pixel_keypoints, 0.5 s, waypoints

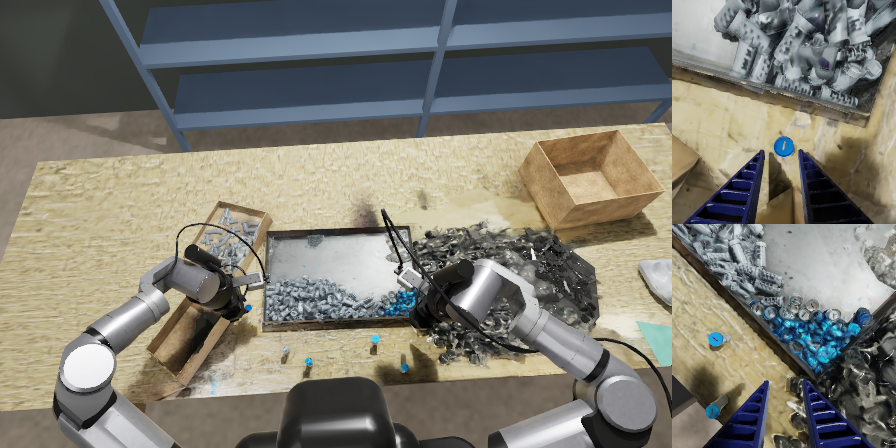R 195 215 1000, -29 28 91, 65 -64 41, 31. L -250 226 1118, 29 37 88, 31 83 -46, 32. Camera 1105, -2 -48 -88

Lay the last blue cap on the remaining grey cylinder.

R604622500571642498585616501 L389609508413632511410615504
